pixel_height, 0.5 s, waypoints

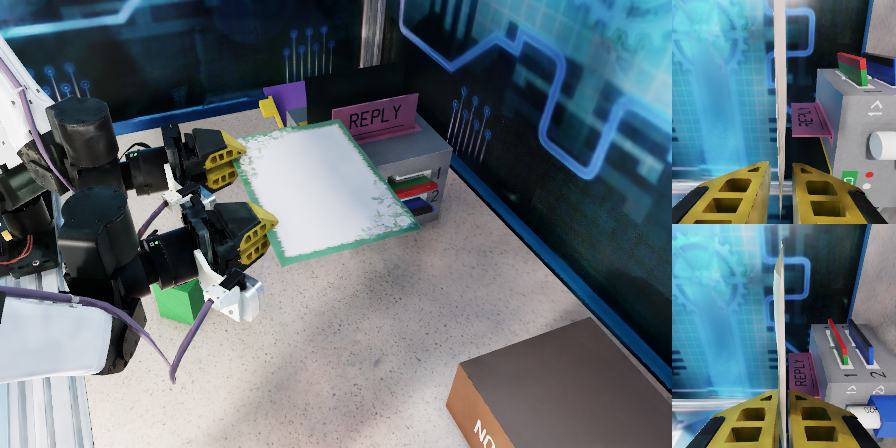R -63 437 477, 86 0 51, 0 100 0, 1. L -115 437 609, 93 0 36, -1 100 1, 10. Camera 658, 2 67 74, 100 -3 0

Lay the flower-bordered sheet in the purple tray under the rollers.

R267225221500500501529 L238154223500500499490
